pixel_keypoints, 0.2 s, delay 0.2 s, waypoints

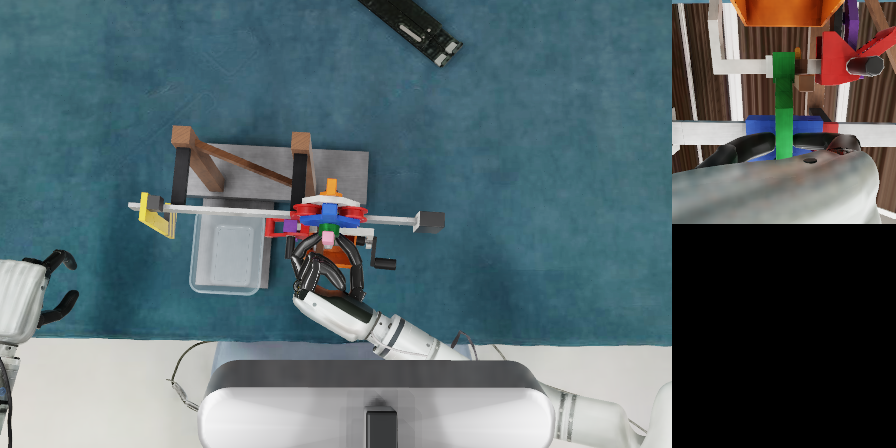R -8 14 878, 6 -96 27, -100 -6 2, 14, tips 3 106 105, -9 118 135, -14 82 80, -29 82 69, -48 84 66. L -376 81 949, 53 -13 84, 2 -99 -16, 30, tips -4 96 113, 14 121 137, 14 82 75, 29 81 63, 47 85 58. Camera 1135, 0 -19 -98

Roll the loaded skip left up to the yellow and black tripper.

R467650499484515501462513500m500500500 L159612500238556499239612500t500500499i500499500
